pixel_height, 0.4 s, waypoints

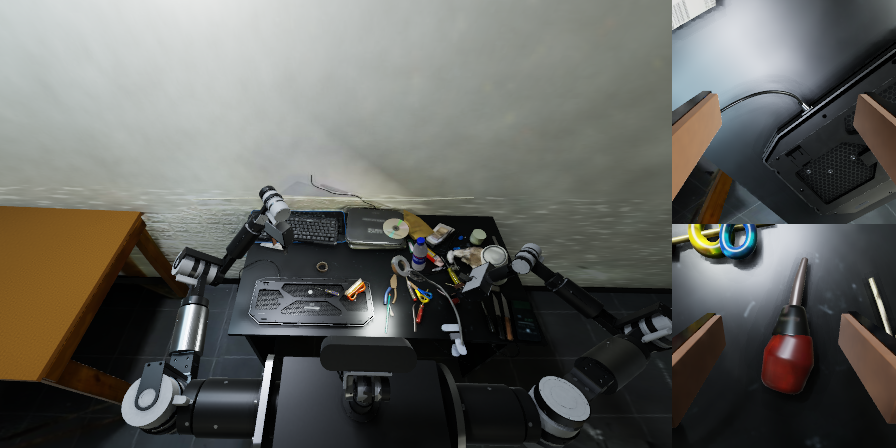R 487 1059 548, -39 91 15, 58 11 81, 53. L -203 967 686, 0 100 0, 75 0 -66, 59. Camera 1129, 1 77 64, 100 -2 0

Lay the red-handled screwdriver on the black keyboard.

R455299025499497502499 L280247161500500500501
